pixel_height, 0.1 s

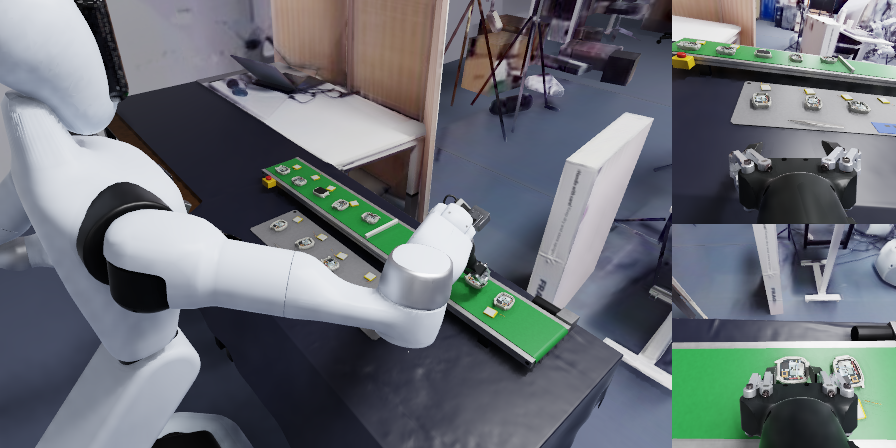R 359 778 862, 45 82 37, 63 0 -78, 48. L -254 819 1044, 74 52 43, 59 -17 -79, 90. Camera 854, 0 58 82, 100 -1 0

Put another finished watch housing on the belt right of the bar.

R476281068500500501518
